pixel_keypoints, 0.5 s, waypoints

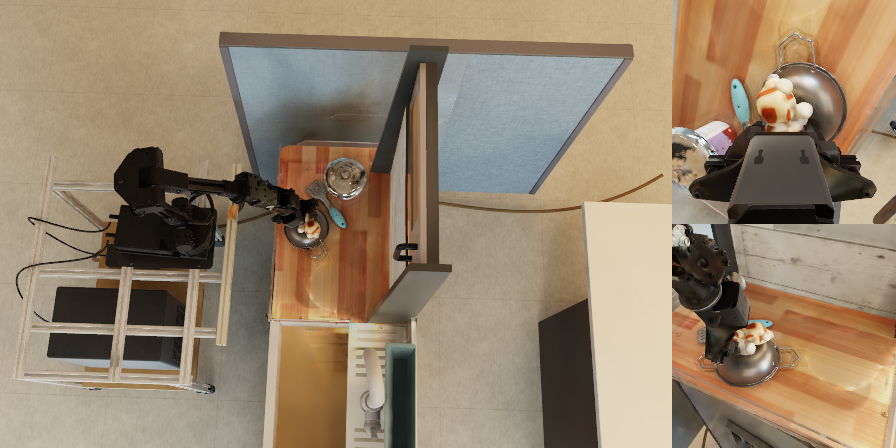R -69 -17 1425, 34 21 92, -89 40 24, 32. Camera 1420, 0 -28 -96

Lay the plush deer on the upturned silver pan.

R440467494479477493451496495
